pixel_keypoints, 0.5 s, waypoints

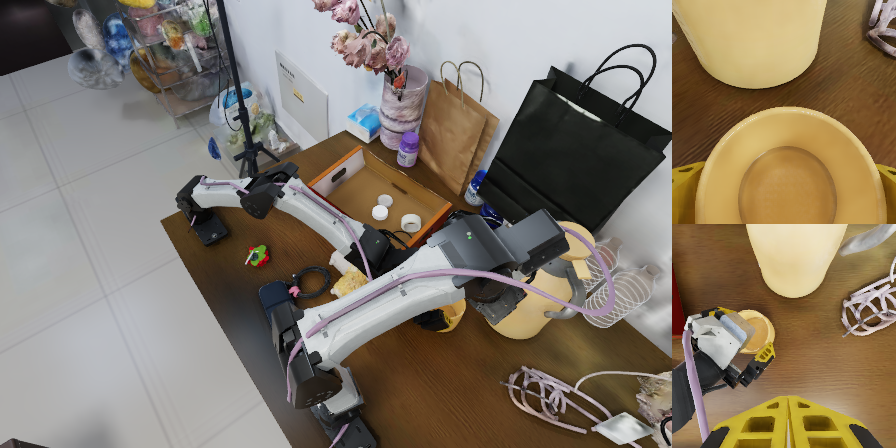R 246 112 661, 36 30 88, 57 68 -46, 0. L 249 180 911, 79 45 42, -12 78 -61, 82. Camera 909, 0 -59 -81

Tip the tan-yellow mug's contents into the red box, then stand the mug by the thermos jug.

R647583501644593503655610500 L572592516612644526608591512
